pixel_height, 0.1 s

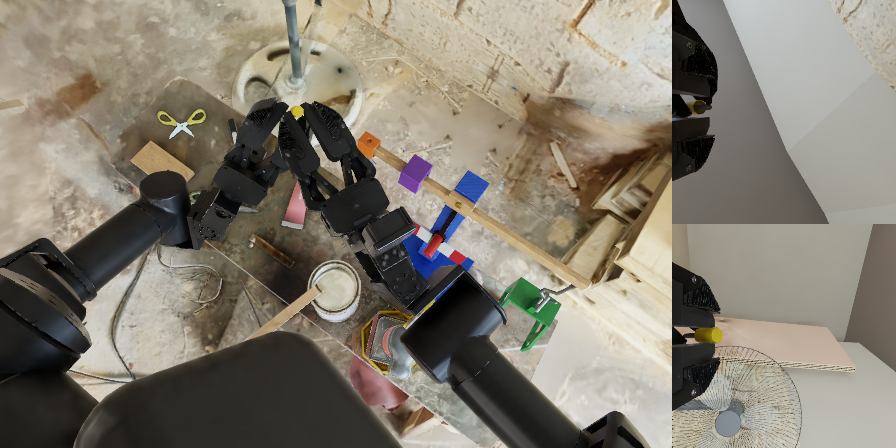R -46 483 333, -50 -27 82, 86 -4 51, 14. L -63 508 350, 58 -78 25, -80 -48 35, 19. Camera 995, 0 93 36, 100 0 0

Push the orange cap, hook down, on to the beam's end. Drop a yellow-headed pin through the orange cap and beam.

R300118511500500500486 L282127471500500500501
